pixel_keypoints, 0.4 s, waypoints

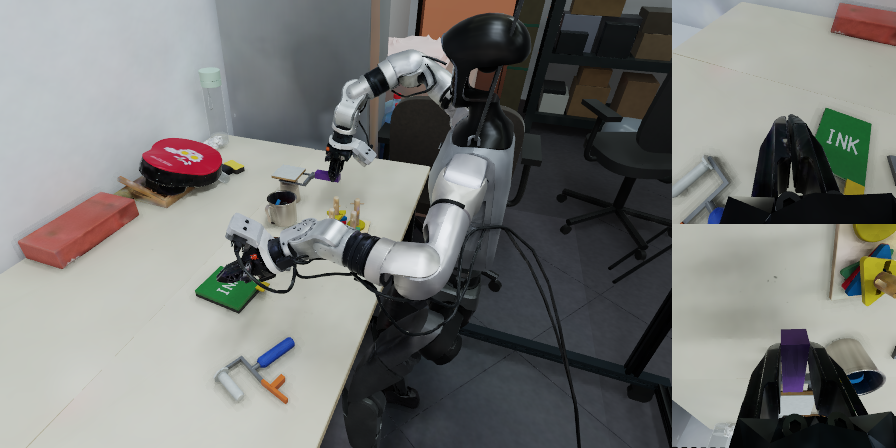R -4 -125 1108, -17 77 62, -34 54 -77, 20. L -197 92 737, -89 36 27, 2 -56 83, 2. Camera 627, 0 -82 -57

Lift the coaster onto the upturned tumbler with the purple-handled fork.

R528373483520432478517437491 L447543500389571503386587497
